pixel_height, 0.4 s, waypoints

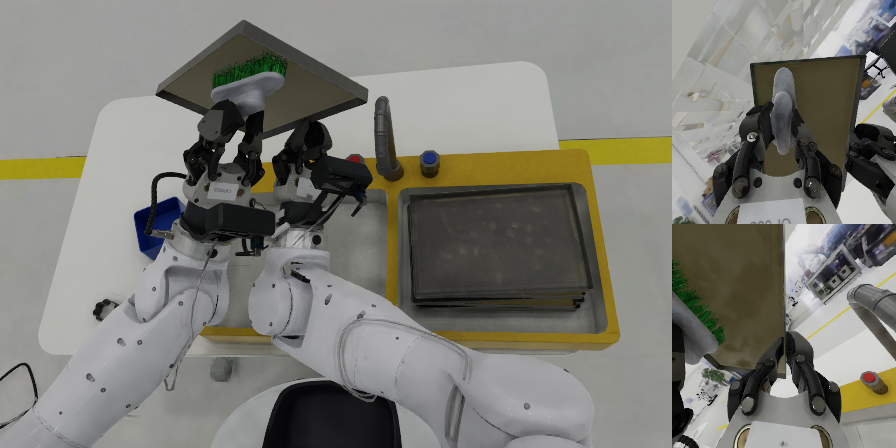R -138 558 418, 11 -28 95, 67 73 14, 3. L -187 453 363, 47 -56 68, 65 74 16, 22. Camera 867, -16 89 42, 99 17 0

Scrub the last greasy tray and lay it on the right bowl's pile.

R307124310500499500497 L229123390500500500478
